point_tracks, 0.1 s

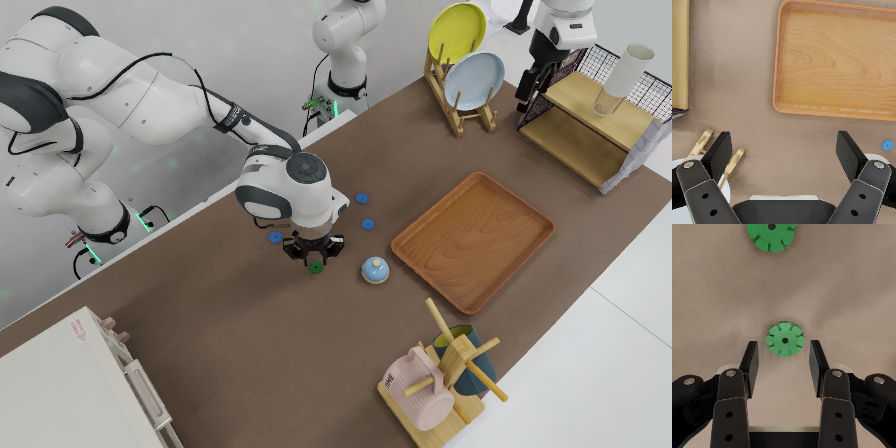R -50 87 1048, 0 54 84, 100 -5 3, 41. L 425 -266 953, 5 62 78, -68 60 -43, 88. Camera 957, -1 -55 -83
0: (312.8, 234.5, 0.947)
1: (302.3, 261.1, 1.047)
2: (328.0, 259.7, 1.049)
10: (549.3, 50.6, 0.859)
11: (518.7, 113.9, 0.930)
12: (542.7, 90.2, 0.976)

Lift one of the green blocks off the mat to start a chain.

0: (312.4, 235.1, 0.948)
1: (302.2, 262.5, 1.047)
2: (327.9, 260.9, 1.049)
